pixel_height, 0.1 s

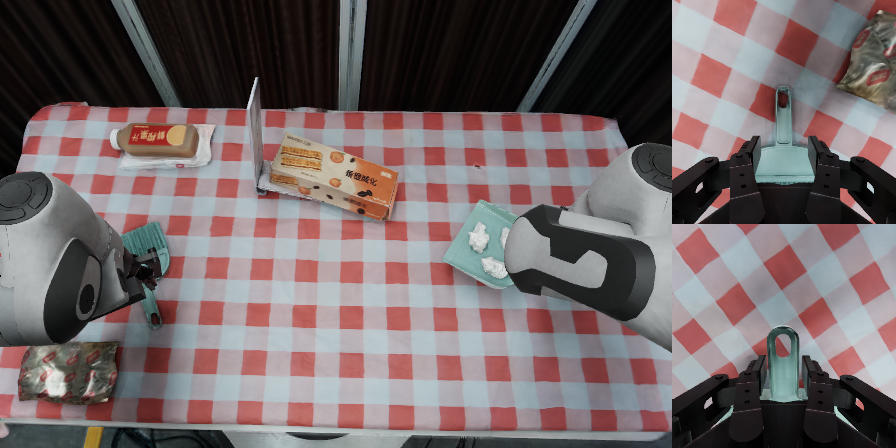R 351 780 254, 3 100 -2, -58 0 -81, 33. L -320 794 228, 0 100 -1, -91 0 -42, 44. Camera 872, 1 92 40, 100 -1 0

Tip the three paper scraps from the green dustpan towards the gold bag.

R570268081496514497467 L133289078500500500501
